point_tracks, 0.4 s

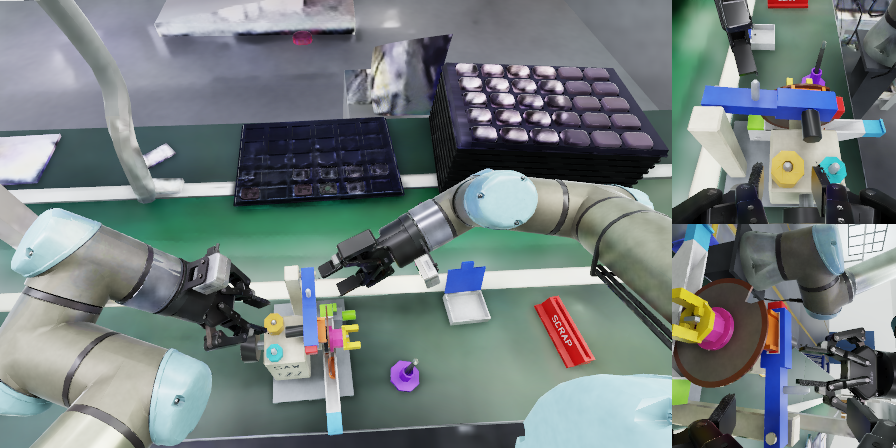R -11 99 601, -86 50 8, -34 -45 -83, 88. L -128 154 584, 57 44 70, 9 81 -58, 42. Camera 770, 0 -56 -83
0: (391.3, 247.6, 0.591)
1: (340.0, 291.3, 0.645)
2: (317.8, 271.7, 0.556)
10: (197.6, 295.4, 0.500)
11: (257.9, 335.5, 0.566)
12: (259.5, 299.2, 0.602)

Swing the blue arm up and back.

0: (385.1, 251.4, 0.592)
1: (331.3, 292.1, 0.632)
2: (315.4, 279.1, 0.571)
10: (197.7, 295.3, 0.500)
11: (257.9, 335.5, 0.566)
12: (259.5, 299.2, 0.602)
